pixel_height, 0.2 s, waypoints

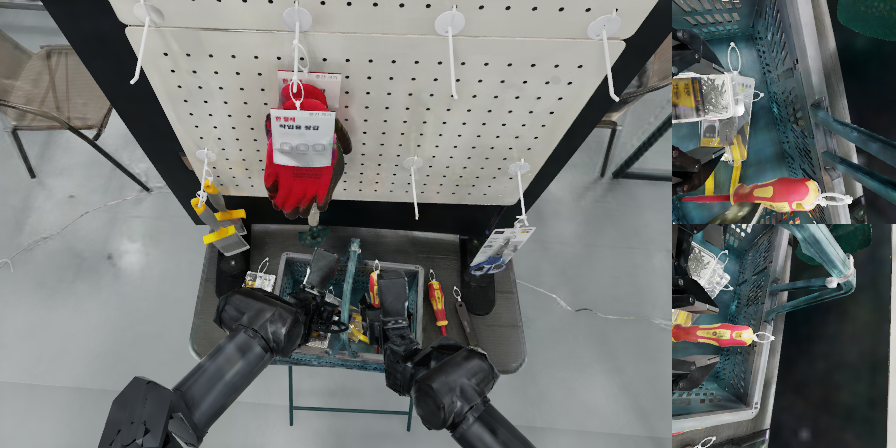R 83 920 285, -9 69 72, 99 1 11, 45. L -23 982 285, 25 90 35, 92 -10 -39, 77. Camera 1060, 0 90 45, 100 1 0

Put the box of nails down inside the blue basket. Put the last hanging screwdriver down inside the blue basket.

R383307165500499499501 L327301115513502487501
